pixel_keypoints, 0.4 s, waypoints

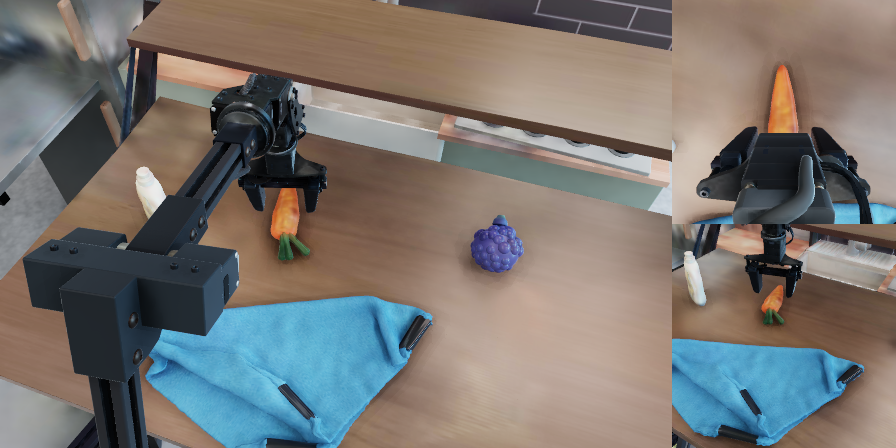R -60 -30 669, 0 60 80, 100 2 -2, 53. Camera 556, 0 -62 -79

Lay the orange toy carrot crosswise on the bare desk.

R441380536419486530479487530
